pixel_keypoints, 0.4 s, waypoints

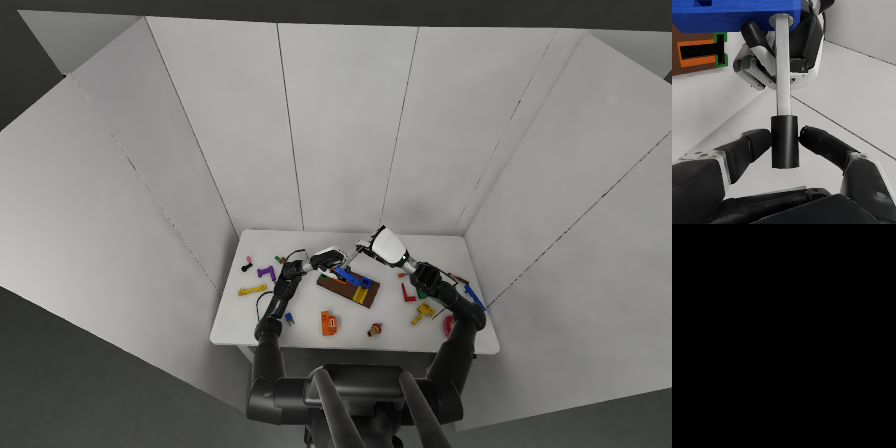R 87 81 936, -54 3 84, -69 -59 -42, 19, tips -7 130 176, -6 171 176, -9 119 108, -35 125 113, -59 129 105. L 32 172 968, 58 59 -56, 62 -77 -16, 18, tips 7 130 179, 7 171 177, 12 121 112, 39 124 115, 64 129 106. Camera 1200, 1 -64 -77

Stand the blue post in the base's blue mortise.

R547544502524544497521539506i500500500 L490541498512570500508577496t500499500i500500500
